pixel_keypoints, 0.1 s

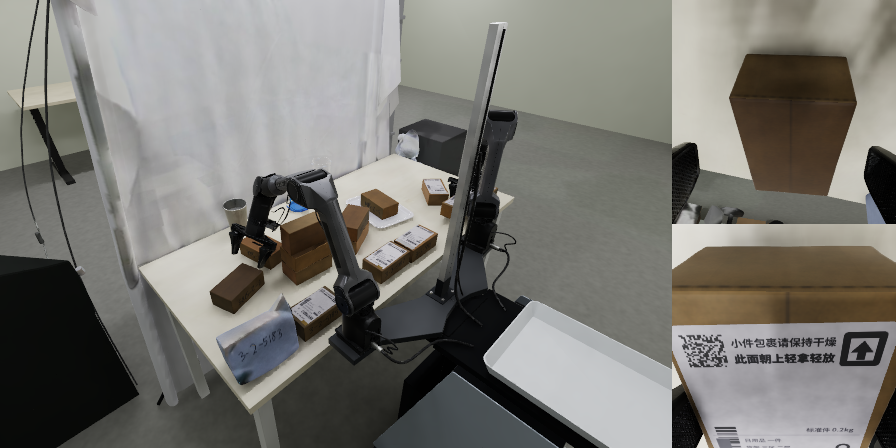R 501 -86 1445, -18 90 39, 69 40 -61, 83. L -270 101 1121, -30 93 23, 85 37 -38, 98. Camera 815, 0 -83 -56

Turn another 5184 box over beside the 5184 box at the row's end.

R636428508616464506636476513 L420506507427572502395549505
